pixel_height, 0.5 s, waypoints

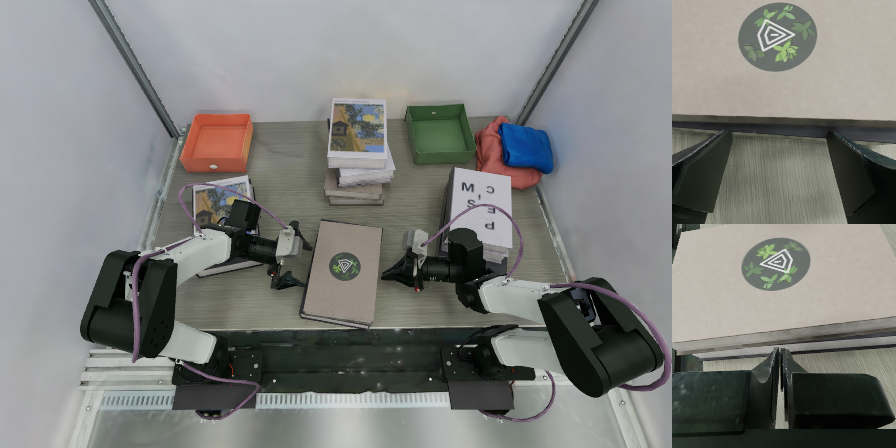R 113 783 312, -94 29 18, 22 10 97, 0. L -88 782 336, 90 43 -6, -10 7 -99, 92. Camera 853, -1 87 50, 100 2 0

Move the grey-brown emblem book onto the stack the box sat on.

R388274069500502499500 L304269067494500500501
